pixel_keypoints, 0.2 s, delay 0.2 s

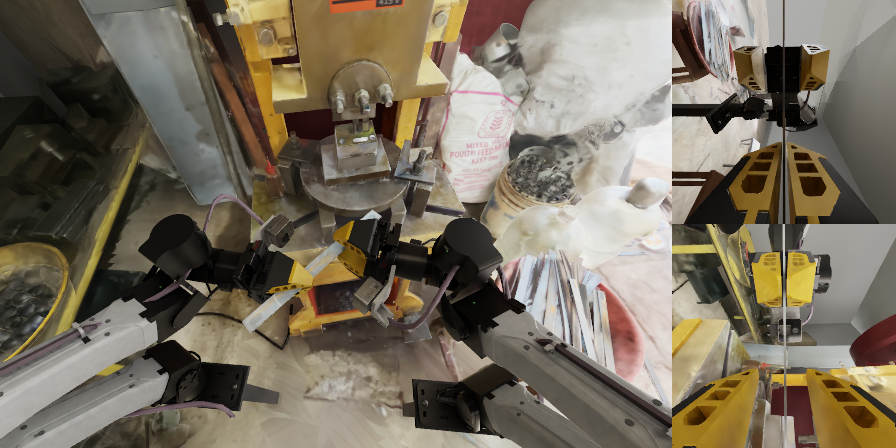R 9 35 454, -96 -21 20, -4 -57 -82, 46. L -47 86 418, 98 13 -14, -4 -57 -82, 3. Camera 1353, -4 -56 -82

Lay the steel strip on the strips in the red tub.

R577553501504539498503511507 L396567500468581504470588495
